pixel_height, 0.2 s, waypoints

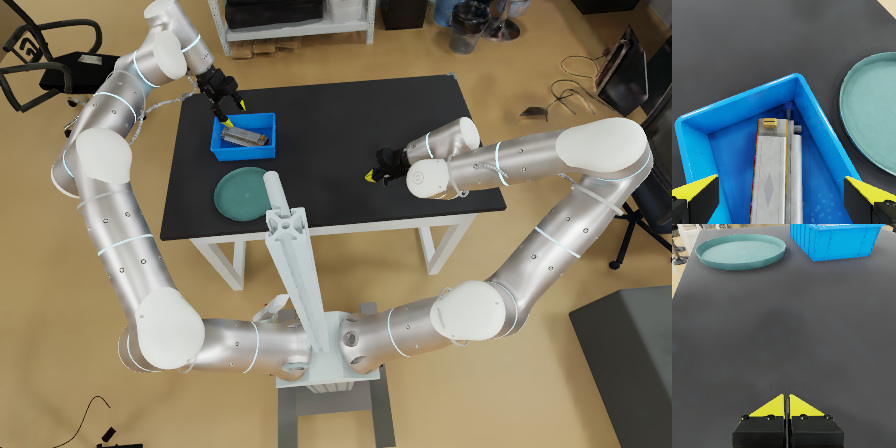R 103 988 728, -69 71 13, 18 -1 98, 0. L -367 879 927, 33 94 -13, -37 0 -93, 80. Camera 1036, -2 88 48, 100 2 0

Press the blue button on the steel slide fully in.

done
